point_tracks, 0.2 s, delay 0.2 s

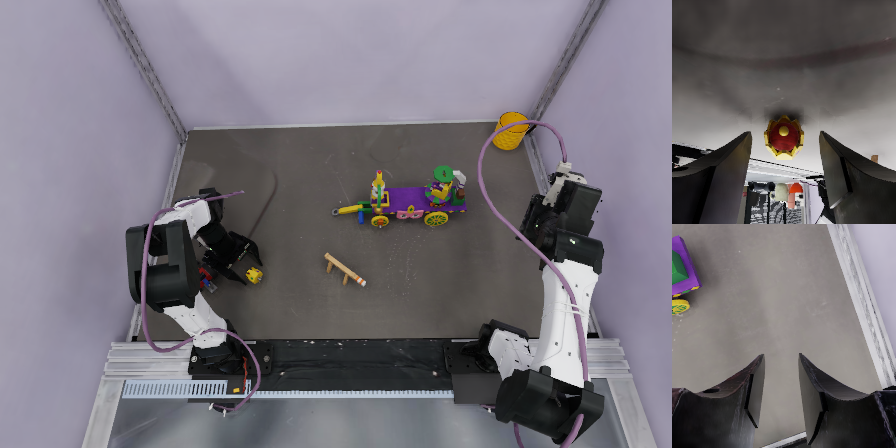R 439 12 841, 28 -25 93, 94 28 -20, 29. L -234 125 1007, 24 59 77, 57 -73 38, 59. Camera 954, -4 -49 -87
0: (545.4, 245.8, 0.729)
1: (521.0, 226.3, 0.846)
2: (544.2, 232.5, 0.835)
10: (228.1, 246.2, 0.915)
11: (258.2, 259.4, 1.023)
12: (238.9, 282.3, 0.992)

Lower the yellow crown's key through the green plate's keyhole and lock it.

0: (545.4, 245.9, 0.729)
1: (520.9, 226.4, 0.846)
2: (544.2, 232.6, 0.836)
10: (228.5, 247.0, 0.917)
11: (259.0, 260.3, 1.024)
12: (239.6, 283.4, 0.993)
